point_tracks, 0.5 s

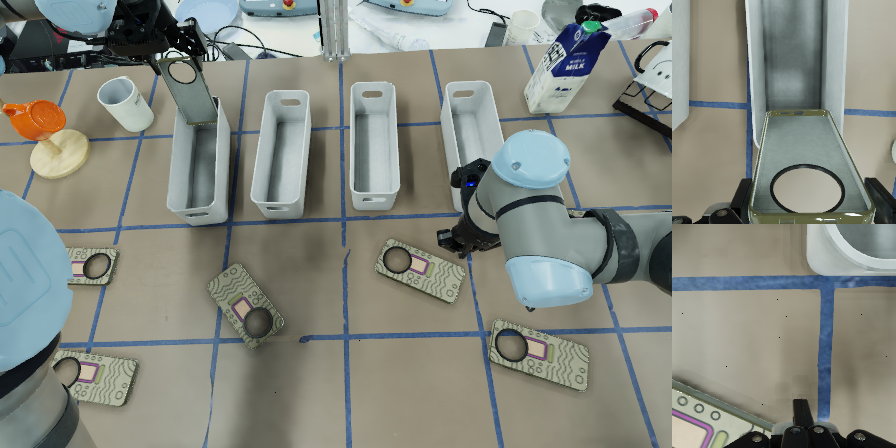R 242 53 699, 5 41 91, 100 -4 -4, 0. L -306 -304 715, 2 31 95, -99 10 -1, 77. Camera 693, -5 -41 -91
0: (482.1, 226.2, 0.590)
1: (457.2, 251.7, 0.700)
2: (467.8, 251.3, 0.699)
10: (148.1, 16.8, 0.600)
11: (154.8, 71.2, 0.714)
12: (204.5, 66.2, 0.715)

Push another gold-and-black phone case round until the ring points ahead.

0: (470.4, 269.7, 0.567)
1: (446.4, 289.0, 0.677)
2: (457.4, 288.7, 0.676)
10: (160.4, 38.5, 0.637)
11: (162.5, 87.2, 0.751)
12: (214.7, 82.0, 0.751)
